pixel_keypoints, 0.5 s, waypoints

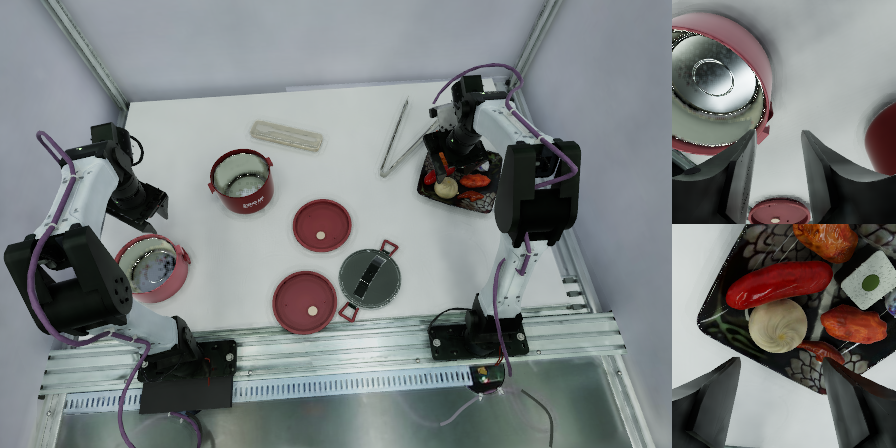R 282 -125 967, -3 25 97, 95 -30 11, 70. L -398 -7 876, -21 33 92, 41 -82 39, 39. Camera 888, -2 -46 -89

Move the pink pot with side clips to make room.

R634388496599428494629412498 L307467503324488499312518500
